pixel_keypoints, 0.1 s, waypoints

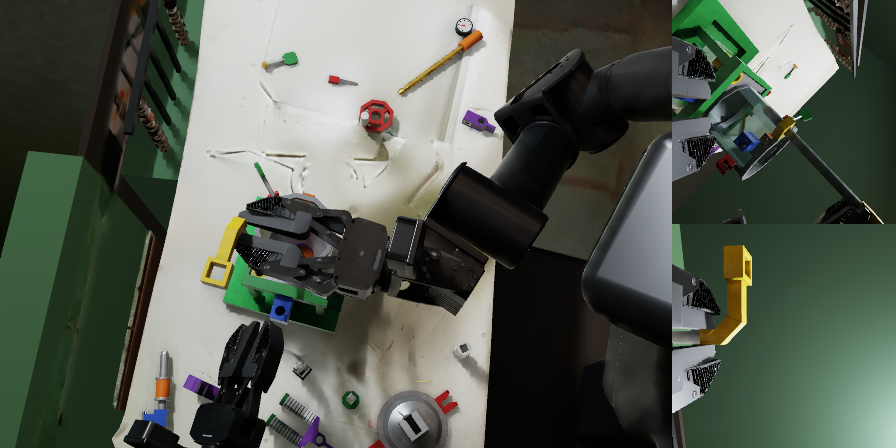R -103 6 823, -96 -26 9, 27 -92 29, 14. L -104 145 966, 25 -86 45, 72 -14 -68, 17. Camera 1105, 0 -30 -96

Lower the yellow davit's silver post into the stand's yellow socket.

R512550513411525517416501512 L397788499434658499415660501
